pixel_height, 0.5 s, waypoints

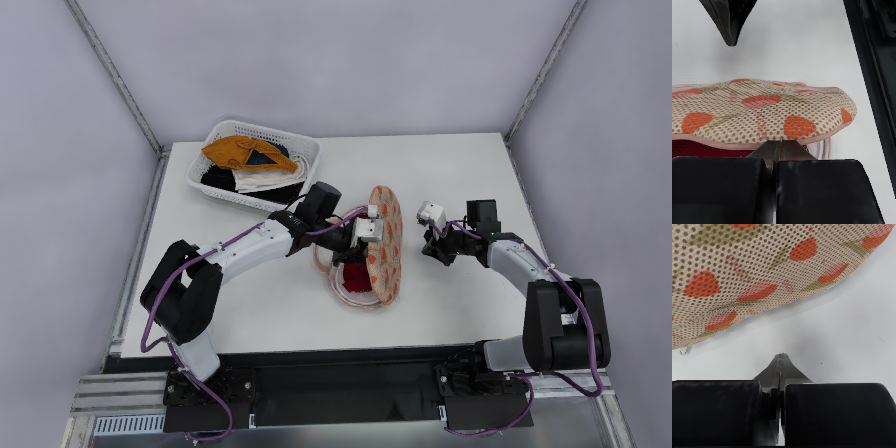R 218 879 471, -65 65 41, 51 -3 86, 0. L 67 813 412, 87 48 -12, -13 -1 -99, 0. Camera 953, -1 85 53, 100 1 0

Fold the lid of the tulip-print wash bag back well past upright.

R436228124497497504500 L384254156499494504500
